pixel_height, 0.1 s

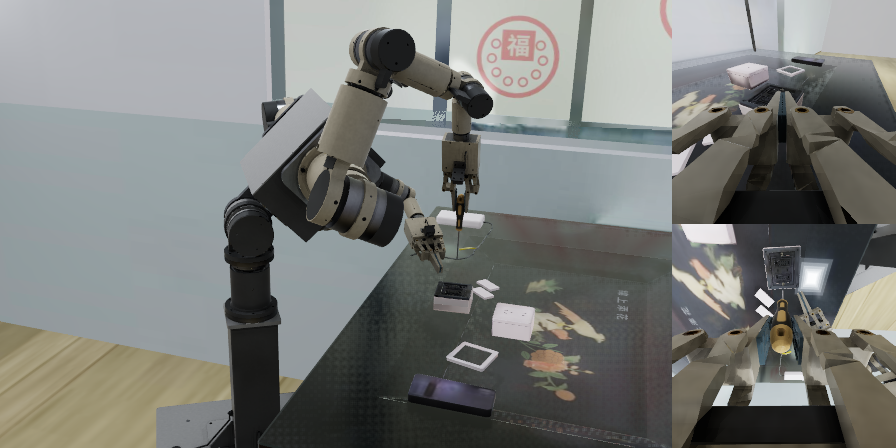R 295 608 1798, 8 96 26, -95 0 30, 19. L 256 784 1839, 19 28 -94, -98 0 -20, 0. Base. Camera 856, 0 34 94, 100 0 0

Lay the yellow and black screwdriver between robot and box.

R459209240501503506481 L439266072500500500500 B500500500
